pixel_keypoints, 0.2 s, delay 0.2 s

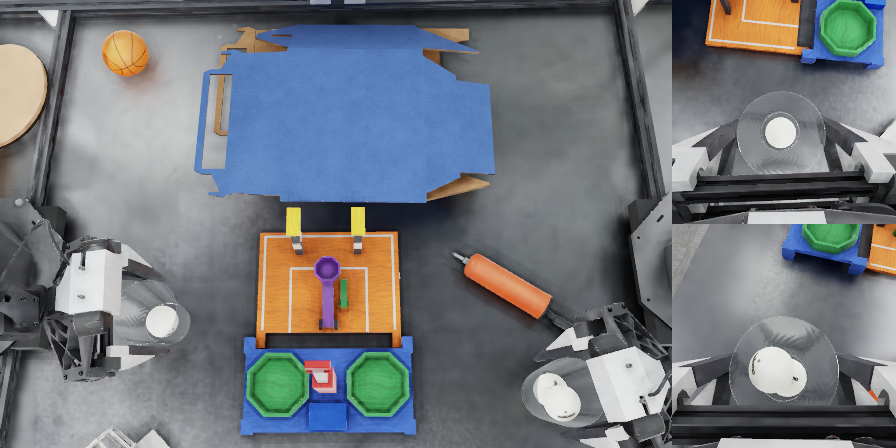R 248 192 679, -56 39 73, -26 -92 29, 76. L -212 107 717, 61 18 77, 11 95 -31, 78. Camera 781, -2 -30 -95

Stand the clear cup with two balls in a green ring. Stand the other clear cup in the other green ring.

R820721500734816500704694498 L226623498323700496322572499
